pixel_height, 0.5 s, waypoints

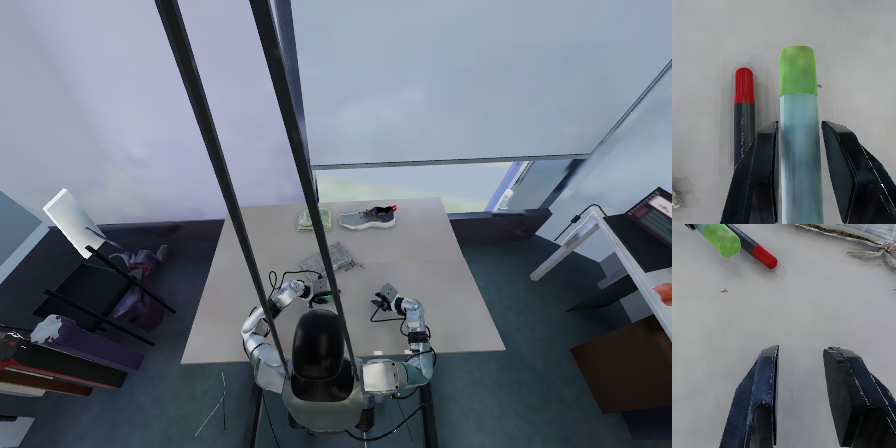R 131 985 429, -72 54 44, 52 1 85, 26. L -65 995 435, 66 75 8, 13 -1 -99, 22. Camera 1052, -2 77 64, 100 2 0

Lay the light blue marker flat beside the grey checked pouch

R375299067500500500501 L304293060499435499482
